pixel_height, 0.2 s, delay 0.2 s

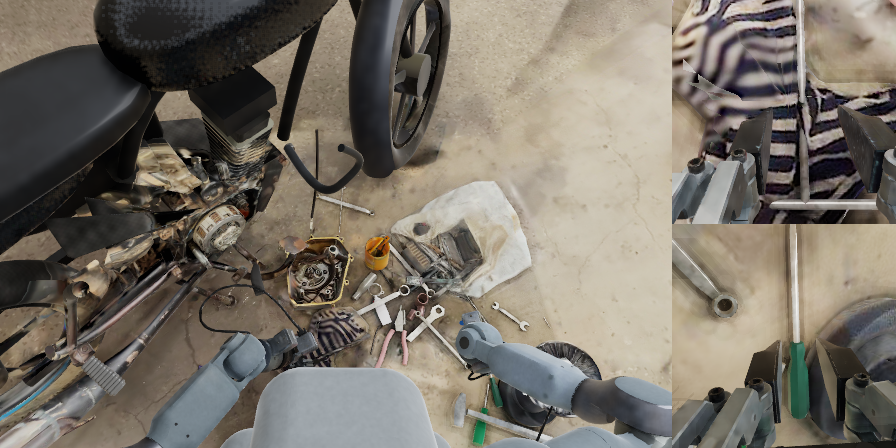R 426 1412 349, 33 94 5, 93 -34 14, 24. L -29 1400 380, 52 82 25, 43 0 -90, 41. Camera 1475, 2 88 48, 100 -2 0

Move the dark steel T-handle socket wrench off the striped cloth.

R489367062500500499499 L317353073500500500499
